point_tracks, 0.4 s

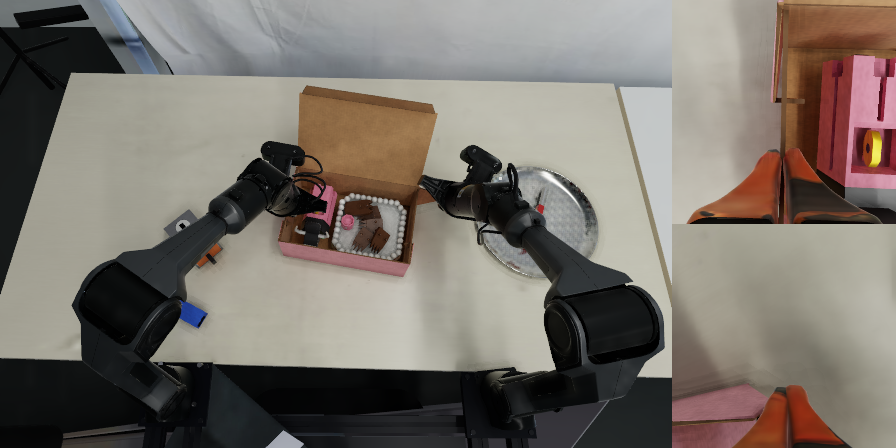R 224 -49 884, -10 -5 99, 87 48 11, 0. L -94 -39 869, 5 10 99, 98 17 -7, 3. Camera 885, 0 -37 -93
0: (469.1, 200.1, 0.764)
1: (441.2, 197.8, 0.882)
2: (449.3, 202.6, 0.885)
10: (278.3, 194.6, 0.750)
11: (294.9, 205.6, 0.868)
12: (284.0, 203.7, 0.870)

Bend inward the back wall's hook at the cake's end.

0: (465.4, 200.8, 0.765)
1: (437.9, 198.4, 0.883)
2: (446.1, 203.1, 0.885)
10: (278.3, 194.6, 0.750)
11: (294.2, 205.5, 0.868)
12: (284.6, 203.8, 0.870)
